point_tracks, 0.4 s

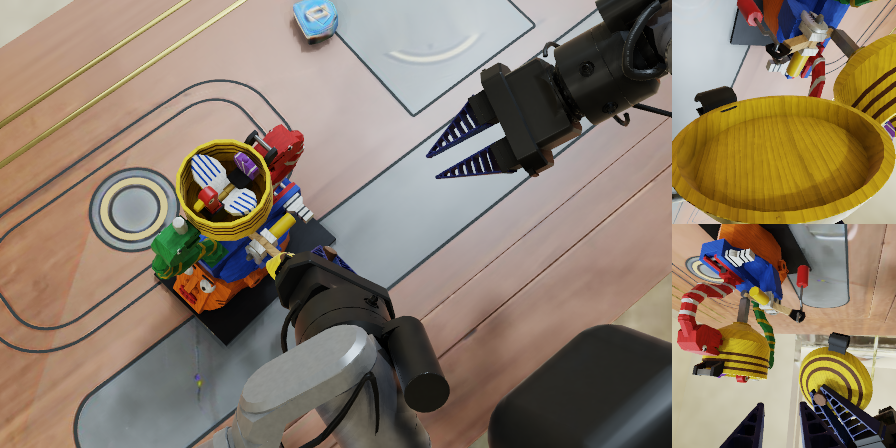R 113 -66 1010, -77 43 48, 38 90 -20, 24. L -11 36 990, -14 -34 93, -86 -43 -28, 16. Camera 1201, 0 -34 -94
0: (536.8, 109.6, 0.952)
1: (432.4, 145.6, 1.014)
2: (448.6, 181.6, 1.006)
10: (341.6, 304.7, 0.878)
11: (311.0, 250.4, 0.985)
12: (340.2, 264.5, 0.995)

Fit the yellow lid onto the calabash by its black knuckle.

0: (514.2, 121.5, 0.957)
1: (412.8, 166.8, 1.012)
2: (426.9, 198.9, 0.993)
10: (340.9, 305.2, 0.879)
11: (316.7, 254.1, 0.988)
12: (333.0, 261.9, 0.993)
